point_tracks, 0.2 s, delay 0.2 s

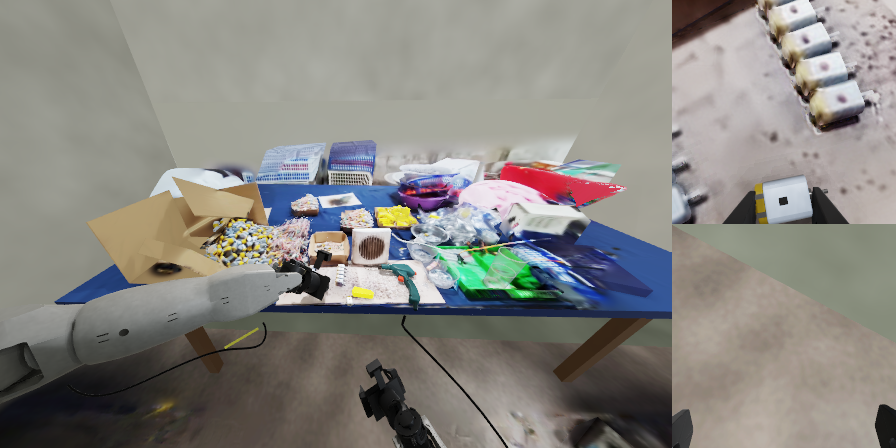R 126 524 628, -24 20 95, 89 -34 29, 89. L -43 211 636, 33 40 85, 86 25 -45, 27. Base. Camera 520, 0 -87 -48
0: (392.6, 406.8, 0.514)
1: (359.8, 390.6, 0.612)
2: (387.2, 371.5, 0.644)
10: (306.7, 281.1, 0.534)
11: (329.1, 289.0, 0.626)
12: (317.6, 283.6, 0.647)
base: (0.000, 0.000, 0.000)

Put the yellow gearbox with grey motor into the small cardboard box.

0: (392.6, 406.8, 0.514)
1: (359.8, 390.6, 0.612)
2: (387.1, 371.5, 0.644)
10: (306.8, 281.9, 0.536)
11: (332.0, 291.3, 0.622)
12: (314.9, 283.1, 0.654)
